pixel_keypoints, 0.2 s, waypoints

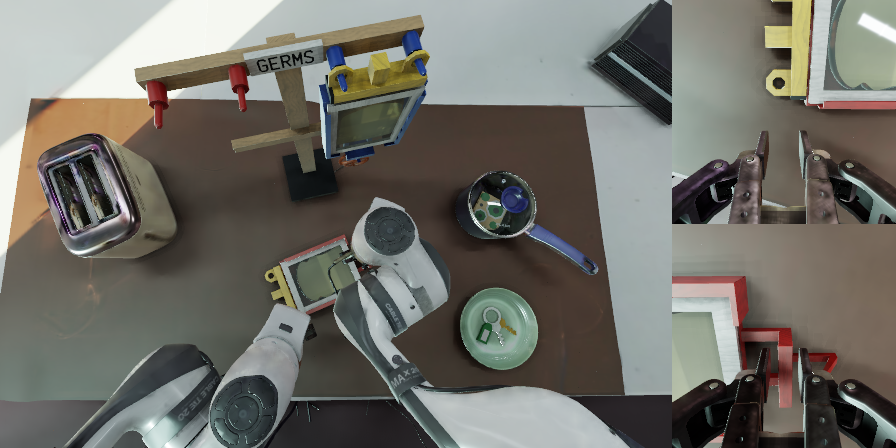R 73 69 720, -1 18 98, 92 -37 8, 24. L -106 248 638, -3 15 99, 92 -38 8, 30. Camera 763, 2 -15 -99

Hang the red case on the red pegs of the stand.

R539535451524547459539536460 L444686500465656500442671500
